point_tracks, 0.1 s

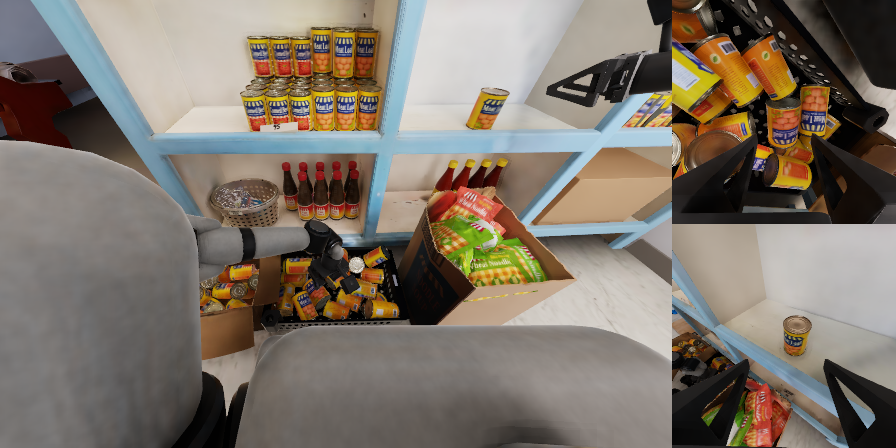R 455 -276 427, -56 -30 77, 80 -42 42, 88. L -35 186 679, -21 79 58, -76 25 -60, 65. Base. Camera 234, 1 -70 -72
0: (669.2, 71.0, 0.334)
1: (553.2, 90.1, 0.404)
2: (572.6, 82.1, 0.449)
10: (332.4, 255.8, 0.609)
11: (314.1, 287.9, 0.653)
12: (335.1, 277.0, 0.704)
base: (0.000, 0.000, 0.000)

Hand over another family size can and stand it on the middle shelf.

0: (669.2, 71.0, 0.334)
1: (553.1, 90.2, 0.404)
2: (572.7, 82.0, 0.449)
10: (331.5, 255.9, 0.614)
11: (313.4, 287.8, 0.658)
12: (334.3, 276.7, 0.709)
